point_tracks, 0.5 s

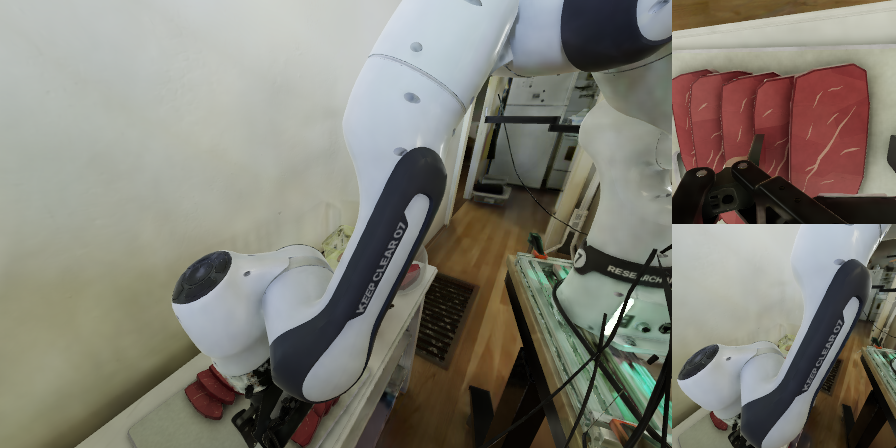R -80 329 476, 18 80 57, -61 54 -57, 88. Camera 523, 1 -91 -41
0: (269.1, 377.7, 0.408)
1: (311.2, 383.4, 0.507)
2: (267.6, 441.1, 0.445)

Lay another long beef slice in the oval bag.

0: (264.2, 376.3, 0.413)
1: (306.0, 380.4, 0.514)
2: (262.7, 437.2, 0.453)
